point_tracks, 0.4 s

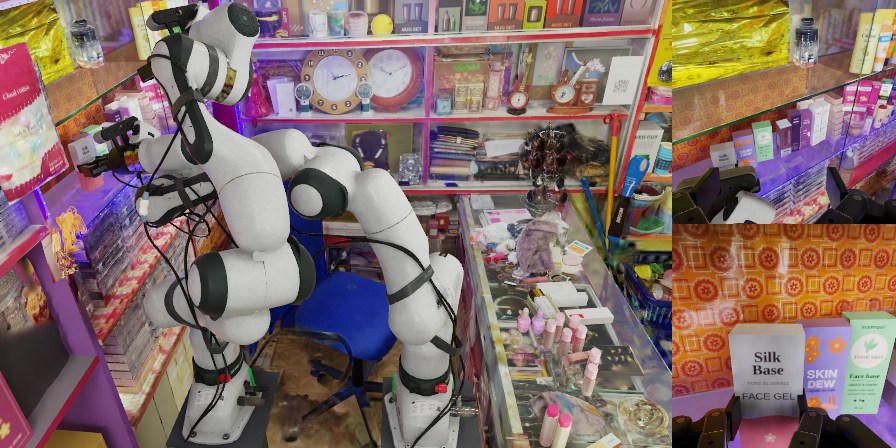R -637 -153 1349, -89 4 45, 38 -49 78, 47. L -407 -346 1205, -69 7 72, 64 -42 64, 89. Camera 1111, -5 -85 -52
0: (121.8, 160.4, 1.295)
1: (79.1, 169.9, 1.323)
2: (98.6, 159.6, 1.375)
10: (184.0, 58.3, 1.118)
11: (179.0, 68.3, 1.240)
12: (138.4, 79.6, 1.170)

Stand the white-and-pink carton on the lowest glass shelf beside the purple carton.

0: (120.4, 157.8, 1.291)
1: (83.5, 163.6, 1.335)
2: (91.1, 159.6, 1.355)
10: (183.9, 58.2, 1.118)
11: (179.0, 68.3, 1.240)
12: (138.3, 79.6, 1.170)
